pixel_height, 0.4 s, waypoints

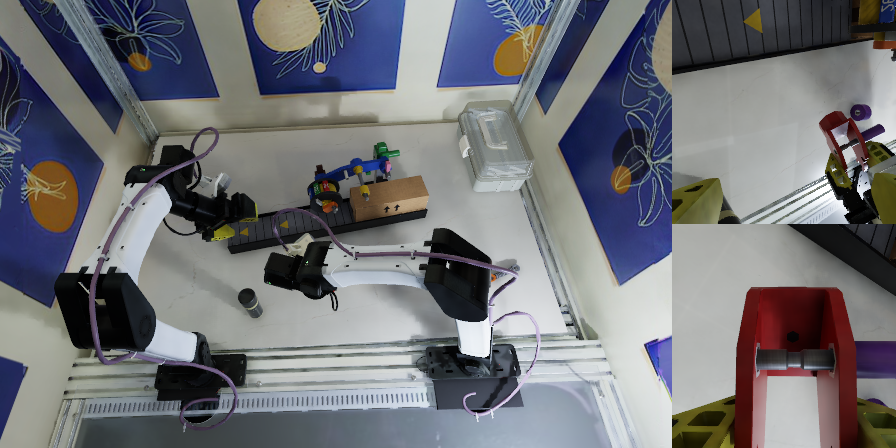R -41 838 393, 10 84 53, 77 -40 49, 40. L -234 742 466, 58 80 15, 80 -59 10, 74. Camera 941, -3 85 53, 100 3 0

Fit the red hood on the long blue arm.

R330258147540472493488 L272228204465508462501
